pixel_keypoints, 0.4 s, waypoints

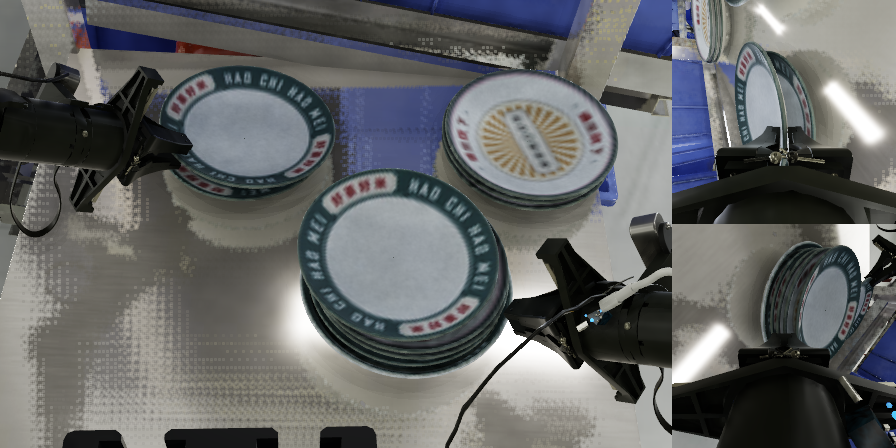R 166 82 769, -61 2 79, -50 -78 -37, 0. L -168 -76 902, 66 5 75, -53 74 42, 7. Camera 762, 4 -57 -82

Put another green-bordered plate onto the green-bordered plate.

R810645495692636495682611495 L237381513334409510342387513
